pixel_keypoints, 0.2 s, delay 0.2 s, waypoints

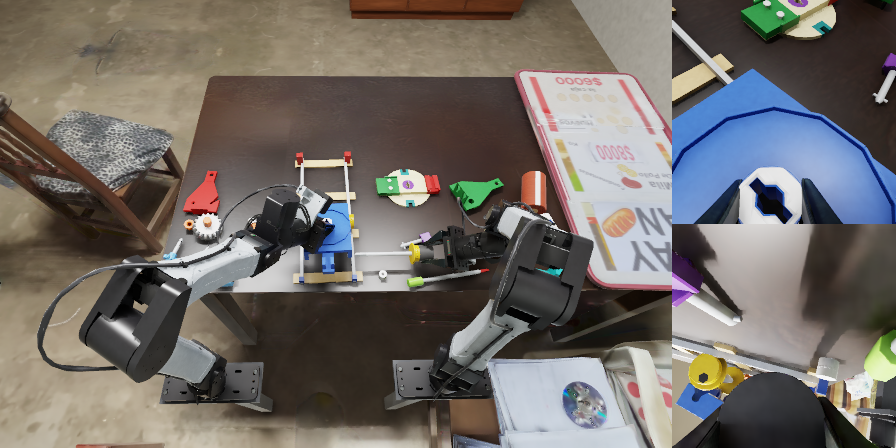R 224 72 868, -73 18 65, 4 97 -23, 40. L -25 2 846, 59 -16 79, 75 48 -46, 28. Camera 843, 2 -51 -86

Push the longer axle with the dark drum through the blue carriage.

R638533500590538495590549505 L456513508493504518486499502
